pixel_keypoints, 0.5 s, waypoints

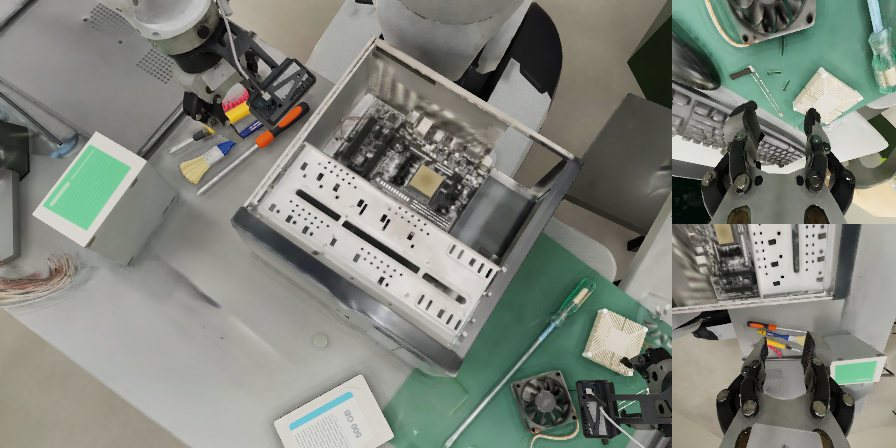R -112 -130 680, 26 45 85, -64 74 -20, 49. L 419 231 773, 0 26 96, -7 -96 26, 59. Camera 862, 0 -25 -97

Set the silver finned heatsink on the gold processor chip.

R363238500429312501389375499 L842666520805619520779730513
